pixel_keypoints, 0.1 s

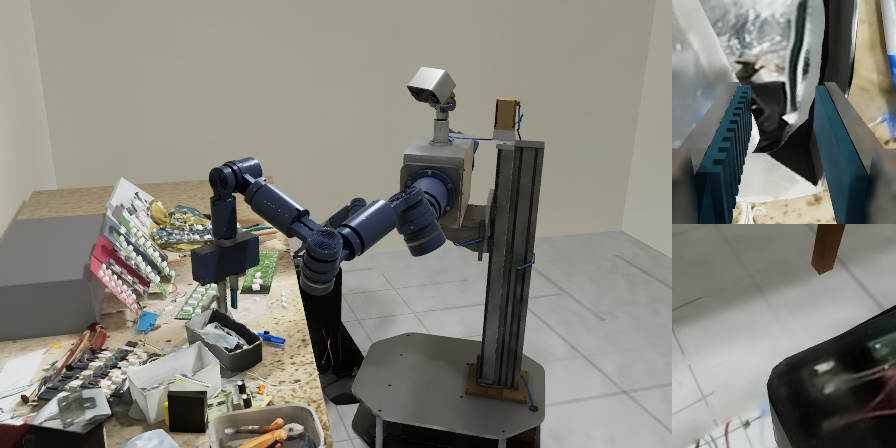R -137 93 2696, -73 53 43, 28 -34 90, 92. L -249 190 1597, 0 94 35, 69 -25 68, 22. Base. Head 53 43. Camera 851, 0 -94 -34

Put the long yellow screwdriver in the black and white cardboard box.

done
